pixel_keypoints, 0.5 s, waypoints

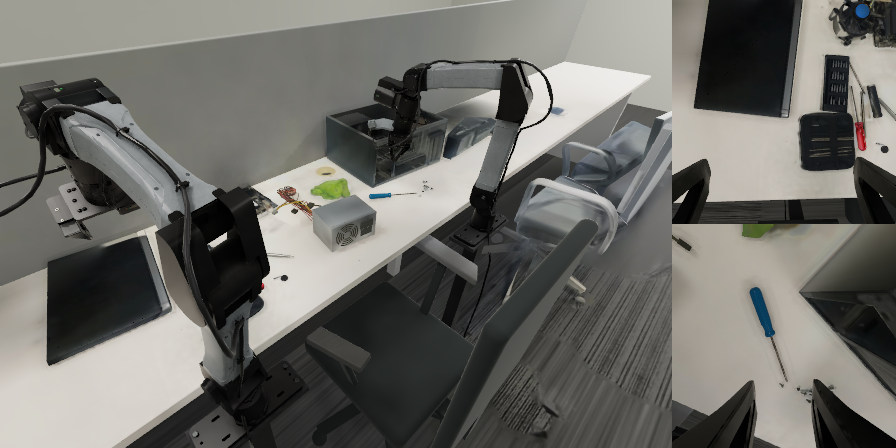R 185 -222 1074, -12 68 72, 14 -71 69, 40. L -371 -7 581, -29 49 82, 75 -42 51, 98. Camera 647, 0 -79 -61

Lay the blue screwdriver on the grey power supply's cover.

R551398563549452557544433560
